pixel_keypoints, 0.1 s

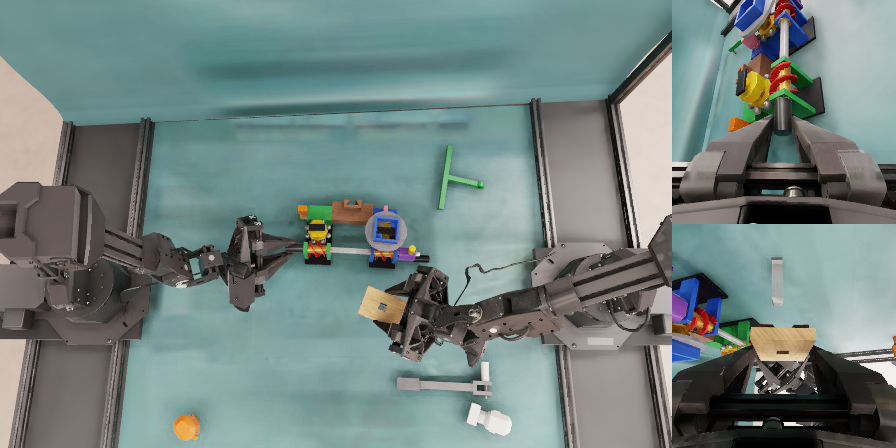R 89 148 928, -59 2 81, -37 88 -29, 51. L -89 47 1014, 89 -17 43, -3 90 43, 17. Camera 1039, -1 -28 -96

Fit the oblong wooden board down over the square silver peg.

R601640520559607517549647525 L394555500454543496454529503
